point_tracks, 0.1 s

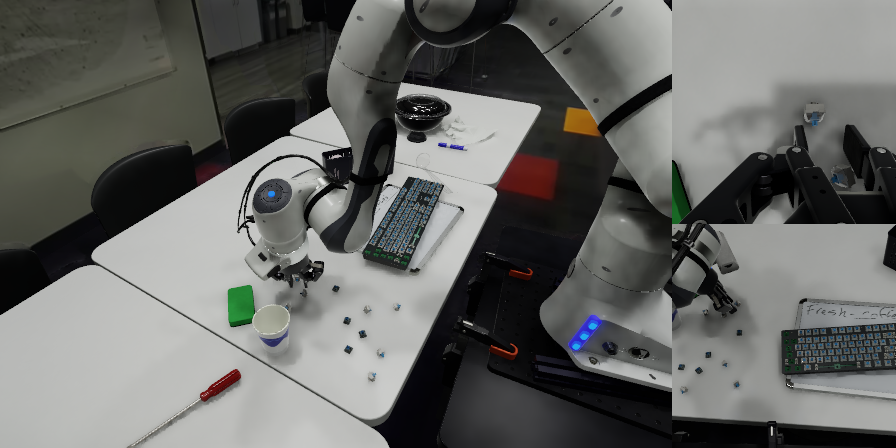R -91 142 925, 5 55 83, 100 2 -8, 34. Camera 689, -2 -80 -60
0: (291.4, 258.8, 0.825)
1: (287.8, 281.8, 0.927)
2: (309.8, 282.4, 0.923)

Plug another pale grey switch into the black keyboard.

0: (290.2, 259.2, 0.826)
1: (285.7, 281.8, 0.928)
2: (307.6, 282.1, 0.926)
